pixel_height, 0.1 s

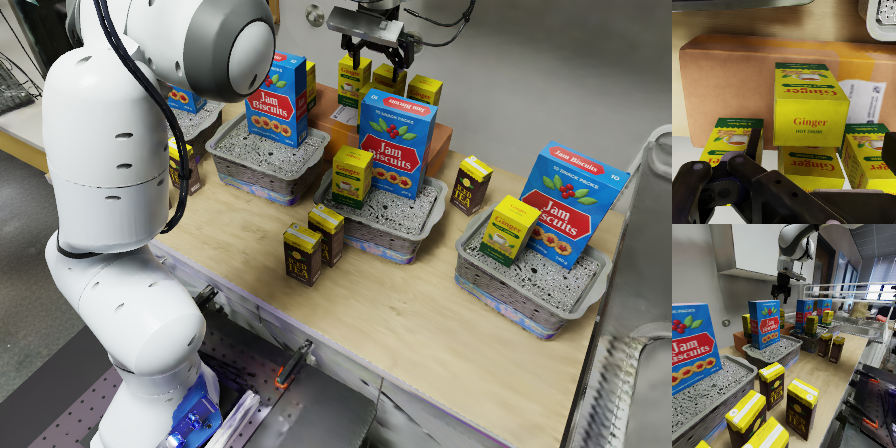R 97 523 917, 5 99 14, -88 -3 47, 88. Camera 790, 2 73 68, 100 -2 0

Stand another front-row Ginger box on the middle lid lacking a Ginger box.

R379075261498503498499
